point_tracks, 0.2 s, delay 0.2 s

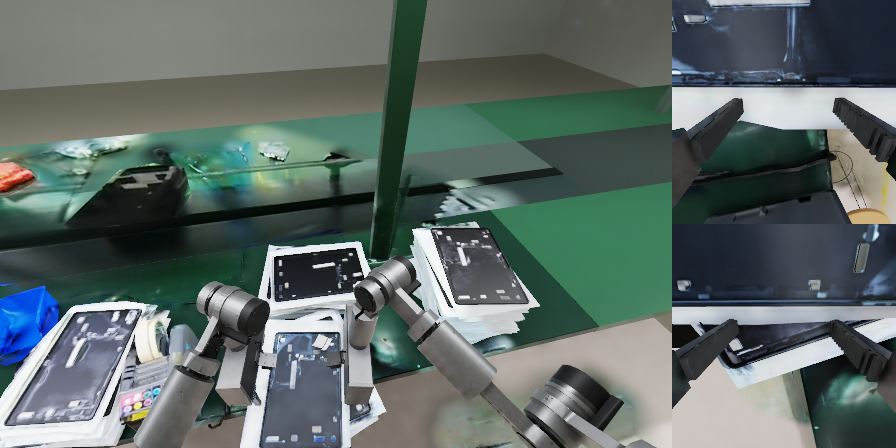R 30 342 697, -7 75 66, 0 -66 75, 75. L -164 345 696, 8 75 66, 1 66 -75, 73. Base. Camera 754, 0 -75 -66
0: (355.6, 354.6, 0.617)
1: (350.3, 404.8, 0.661)
2: (349.0, 359.6, 0.732)
10: (245.9, 356.2, 0.617)
11: (256.8, 405.5, 0.662)
12: (264.0, 361.3, 0.731)
base: (0.000, 0.000, 0.000)

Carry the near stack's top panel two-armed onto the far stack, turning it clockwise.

0: (350.3, 355.7, 0.616)
1: (345.4, 405.4, 0.660)
2: (344.4, 360.6, 0.731)
10: (250.6, 357.4, 0.616)
11: (261.1, 406.9, 0.660)
12: (267.8, 362.4, 0.730)
